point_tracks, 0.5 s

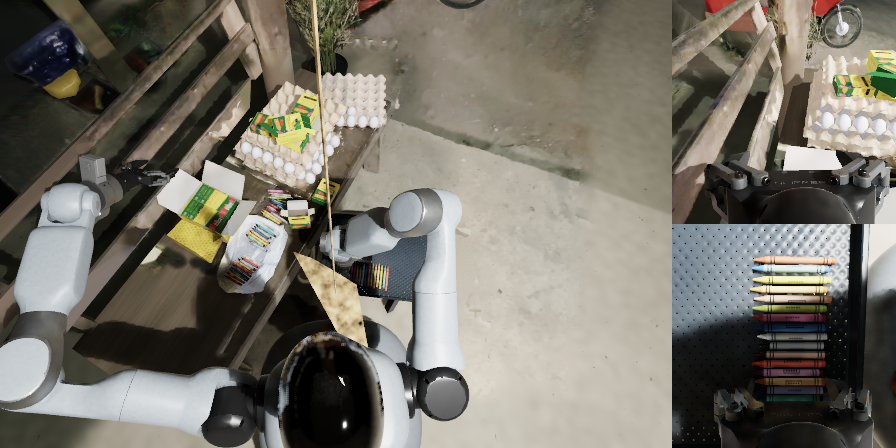R 46 177 1275, 11 40 91, -14 91 -39, 83. L -504 -174 1021, 27 -44 86, 95 26 -17, 102. Camera 1156, -2 -43 -90
0: (346.1, 262.5, 1.166)
1: (350.5, 259.1, 1.295)
2: (346.9, 286.3, 1.255)
10: (132.2, 178.1, 0.918)
11: (182.0, 169.4, 1.011)
12: (145.7, 159.8, 1.031)

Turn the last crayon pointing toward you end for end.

0: (345.9, 262.5, 1.167)
1: (350.8, 256.6, 1.300)
2: (346.5, 288.8, 1.253)
